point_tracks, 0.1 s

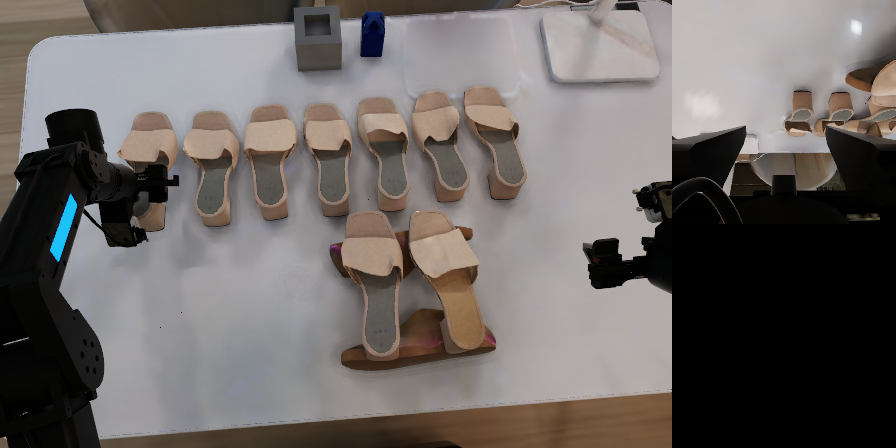R 379 30 621, -6 -22 97, -99 10 -4, 76. L -329 -65 795, 2 -2 100, 100 -1 -2, 53. Camera 804, 0 -32 -95
0: (692.2, 276.4, 0.504)
1: (654.2, 243.2, 0.623)
2: (584.9, 250.2, 0.619)
10: (108.2, 180.4, 0.675)
11: (165.1, 185.6, 0.794)
12: (122.9, 186.1, 0.796)

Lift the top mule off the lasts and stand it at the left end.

0: (691.9, 276.3, 0.504)
1: (654.4, 243.0, 0.623)
2: (584.6, 250.0, 0.619)
10: (120.3, 186.2, 0.703)
11: (161.1, 189.5, 0.823)
12: (143.0, 189.7, 0.823)
